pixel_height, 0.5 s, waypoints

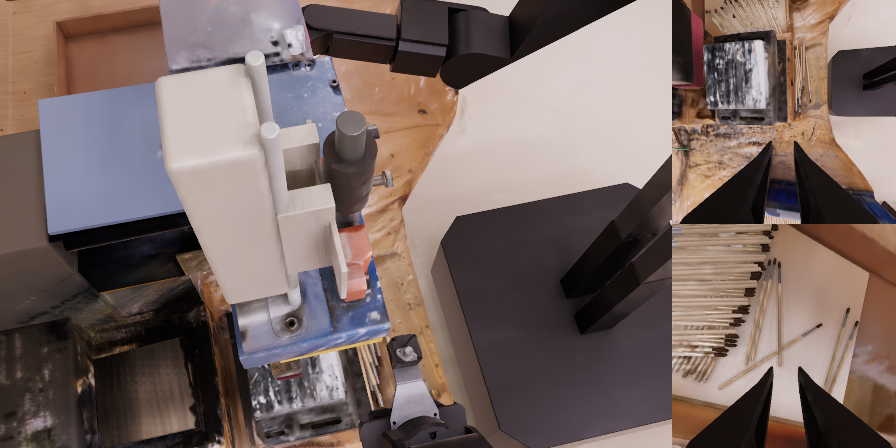R -179 949 681, -56 81 -16, -53 -20 82, 28. L 58 718 111, -20 90 38, 97 13 21, 24. Camera 1019, 0 90 44, 100 0 0

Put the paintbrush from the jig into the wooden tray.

R239105083499500502502 L391424302500500500501
